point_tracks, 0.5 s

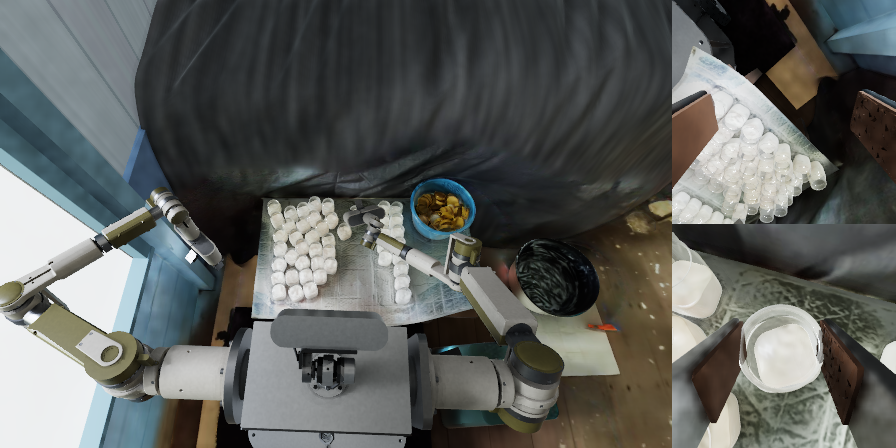R 85 -57 1554, -20 -18 96, 95 -26 14, 45. L -416 110 1202, -3 44 90, -75 -60 27, 84. Camera 1461, 2 -43 -90
0: (363.4, 215.2, 1.439)
1: (348.7, 212.7, 1.549)
2: (363.0, 208.8, 1.559)
10: (199.2, 242.9, 1.095)
11: (200.1, 247.5, 1.217)
12: (220.7, 267.3, 1.188)

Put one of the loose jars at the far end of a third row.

0: (368.4, 208.9, 1.415)
1: (356.9, 204.5, 1.529)
2: (369.3, 203.1, 1.534)
10: (199.2, 242.9, 1.095)
11: (200.2, 247.6, 1.216)
12: (220.6, 267.2, 1.188)
